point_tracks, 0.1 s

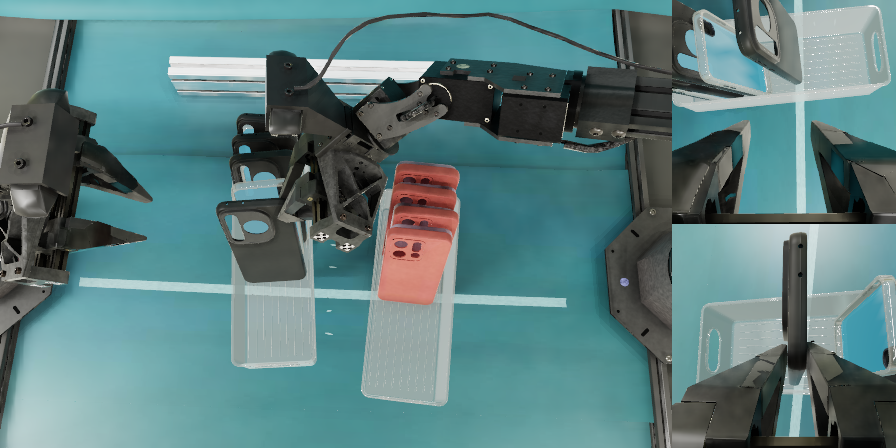R -49 -19 612, -65 45 61, -6 -83 55, 9. L -191 -8 559, 65 23 73, -5 96 -26, 34. Camera 790, -2 -28 -96
0: (367.7, 144.0, 0.538)
1: (288.2, 217.6, 0.604)
2: (287.9, 194.6, 0.620)
10: (-2.1, 178.1, 0.472)
11: (129.1, 242.7, 0.552)
12: (137.2, 188.1, 0.566)

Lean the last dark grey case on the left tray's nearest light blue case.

0: (365.2, 142.2, 0.546)
1: (284.6, 209.2, 0.614)
2: (284.5, 193.4, 0.625)
10: (6.1, 178.9, 0.475)
11: (135.0, 244.8, 0.554)
12: (143.2, 189.7, 0.569)
